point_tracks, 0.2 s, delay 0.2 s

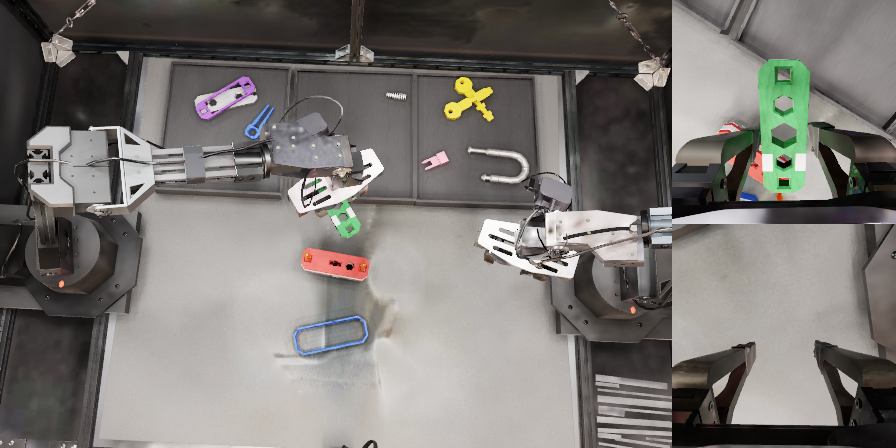R 284 66 971, -1 24 97, 93 35 -8, 49. L -1 -35 988, -1 24 97, 88 -47 13, 38. Camera 1061, 0 -23 -97
0: (531.1, 249.4, 0.854)
1: (487.4, 256.3, 0.974)
2: (527.2, 271.2, 0.968)
10: (336.6, 181.2, 0.871)
11: (350.5, 195.5, 0.991)
12: (320.7, 211.3, 0.984)

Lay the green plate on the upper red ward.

0: (531.1, 249.4, 0.854)
1: (487.2, 256.3, 0.973)
2: (527.2, 271.3, 0.968)
10: (335.9, 204.1, 0.856)
11: (340.4, 219.0, 0.974)
12: (332.3, 227.7, 0.971)
